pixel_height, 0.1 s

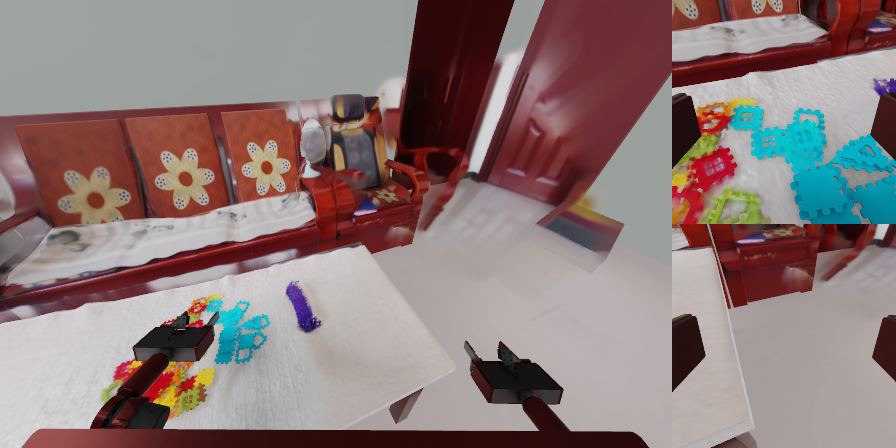R 426 666 326, 1 39 92, 100 0 -1, 92. L -419 645 408, 1 36 93, 100 -1 -1, 92. Base. Camera 793, 0 58 81, 100 0 0

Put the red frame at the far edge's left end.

L200317148500500500499 B509497495
